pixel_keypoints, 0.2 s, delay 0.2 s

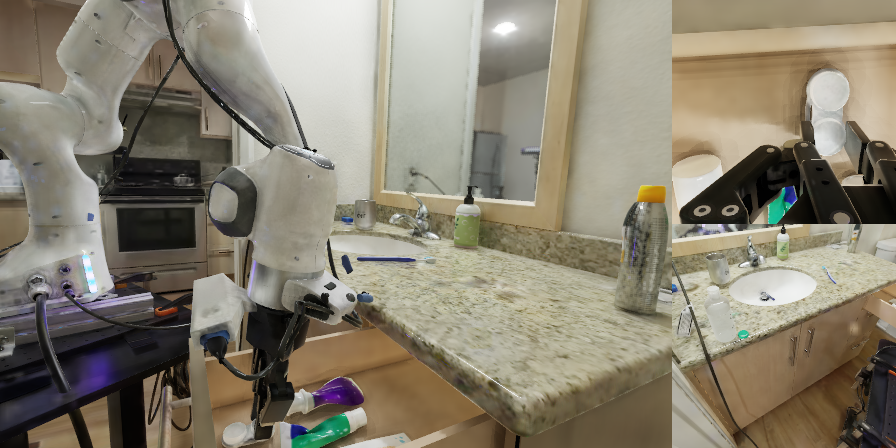R -97 253 428, -19 97 14, -36 -20 91, 29. Camera 192, 3 -99 -14

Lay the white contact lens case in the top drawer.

R441661502430818485422766513
